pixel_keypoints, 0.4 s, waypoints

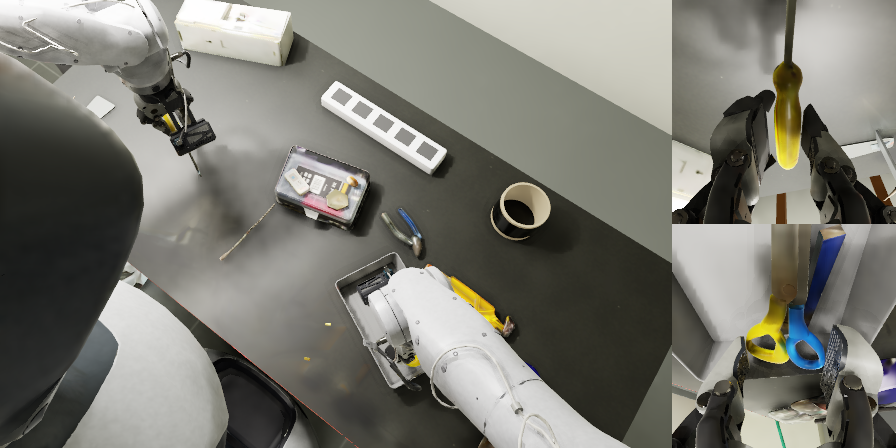R 141 218 905, 15 45 88, 89 -45 8, 56. L -296 -179 966, 0 36 93, -85 49 -19, 18. Camera 961, 0 -35 -94

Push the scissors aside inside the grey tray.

R568627514556671510573657510 L319297500334359502344351498
